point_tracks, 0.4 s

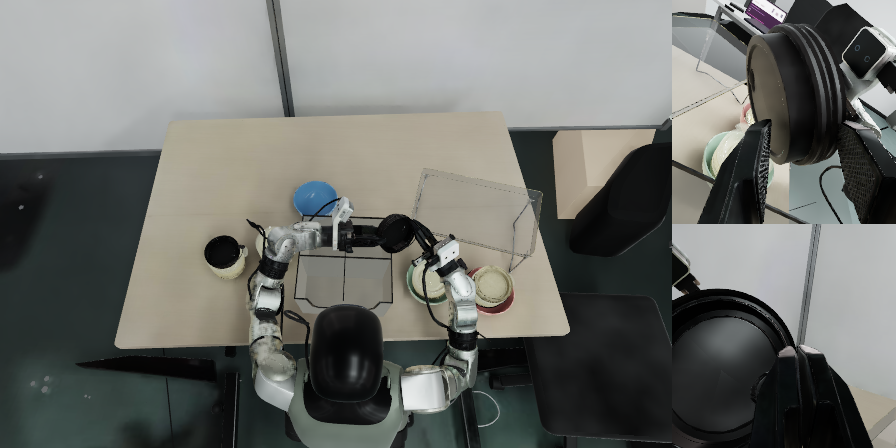R 177 2 927, -56 -82 15, 83 -54 17, 1. L 98 26 919, 100 -1 6, 5 45 -89, 35. Camera 1078, -1 -50 -86
0: (446.0, 268.9, 0.909)
1: (410.5, 227.3, 0.925)
2: (418.0, 222.2, 0.928)
10: (326.2, 236.1, 0.912)
11: (381.6, 241.5, 0.894)
12: (377.9, 229.7, 0.943)

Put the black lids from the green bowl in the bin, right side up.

0: (451.3, 274.2, 0.897)
1: (412.3, 233.9, 0.912)
2: (425.9, 224.7, 0.919)
10: (326.3, 236.1, 0.912)
11: (380.4, 237.6, 0.910)
12: (379.1, 233.4, 0.928)
